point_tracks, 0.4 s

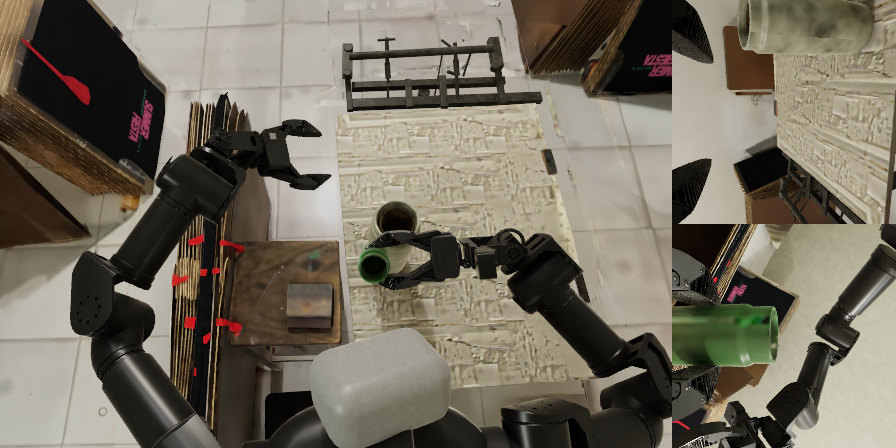R 68 74 952, -99 11 10, -12 -99 -12, 52. L -16 -148 1066, 83 -5 56, -22 -94 25, 92. Camera 1258, 0 -37 -93
0: (434.3, 256.0, 0.939)
1: (373.5, 280.4, 0.956)
2: (369.3, 243.9, 0.947)
10: (279.2, 153.6, 0.998)
11: (323.2, 132.2, 1.080)
12: (334.5, 179.4, 1.052)

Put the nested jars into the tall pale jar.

0: (454.1, 226.7, 0.970)
1: (392.8, 217.7, 0.978)
2: (396.9, 203.1, 0.986)
10: (279.2, 153.6, 0.998)
11: (323.2, 132.2, 1.080)
12: (334.5, 179.5, 1.052)
